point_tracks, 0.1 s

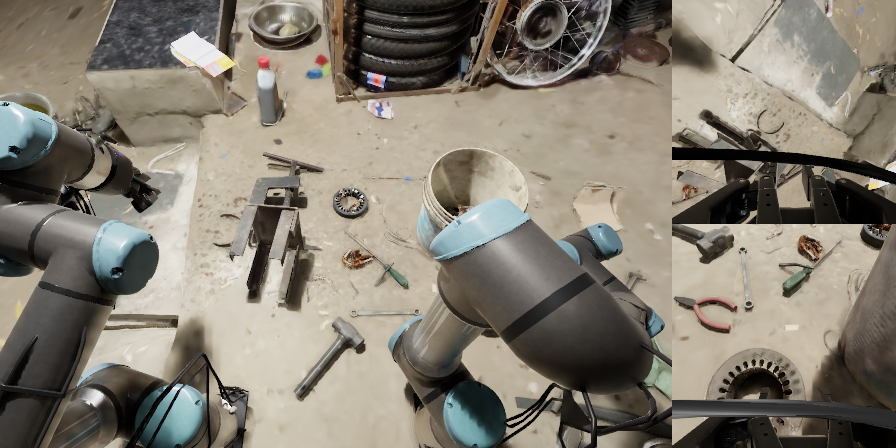R 414 168 999, -46 44 78, 17 -81 56, 54. L -365 -73 714, 0 8 100, -61 -79 6, 30. Camera 989, 1 -56 -83
0: (527.0, 271.0, 0.906)
1: (489.8, 298.6, 0.978)
2: (488.2, 273.9, 1.019)
10: (109.8, 172.8, 0.595)
11: (140.2, 176.2, 0.716)
12: (155.0, 196.4, 0.713)

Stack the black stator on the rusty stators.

0: (531.7, 269.6, 0.895)
1: (493.8, 297.6, 0.968)
2: (491.9, 272.6, 1.009)
10: (109.8, 172.7, 0.595)
11: (140.3, 176.3, 0.716)
12: (155.0, 196.3, 0.713)
